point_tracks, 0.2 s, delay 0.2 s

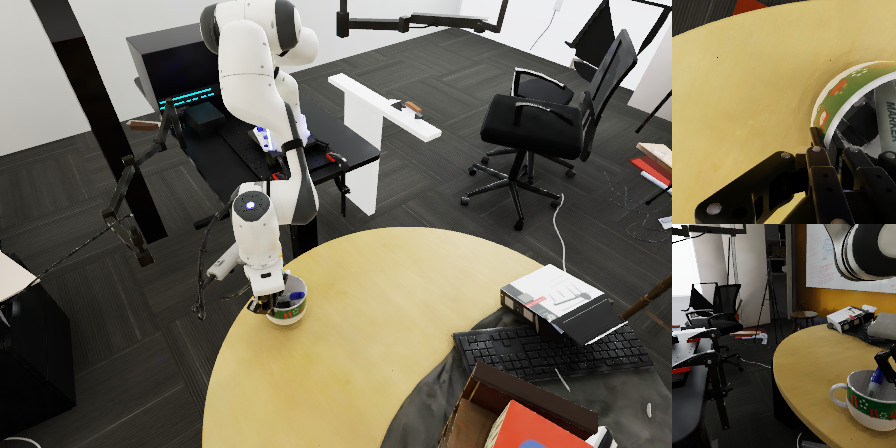R -160 212 993, -2 73 69, 50 -59 64, 9. Camera 916, 0 -72 -69
0: (266.4, 279.0, 0.910)
1: (267.7, 313.9, 0.984)
2: (274.8, 305.4, 1.002)

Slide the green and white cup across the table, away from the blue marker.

0: (263.9, 281.2, 0.909)
1: (268.0, 314.0, 0.987)
2: (272.8, 307.9, 1.000)
